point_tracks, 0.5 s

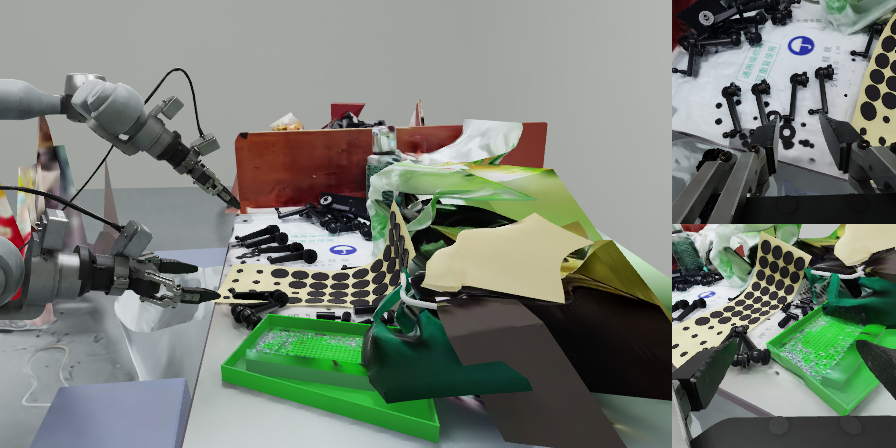R -190 87 902, 82 14 55, 50 30 -82, 100. L -216 -45 1281, 64 60 48, 38 30 -87, 35. Camera 505, 0 -95 -32
0: (127.0, 275.5, 0.836)
1: (196.2, 268.2, 0.951)
2: (222.5, 298.7, 0.853)
10: (191.1, 166.2, 1.223)
11: (237.1, 206.3, 1.257)
12: (231.0, 199.3, 1.305)

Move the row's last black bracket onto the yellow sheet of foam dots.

done
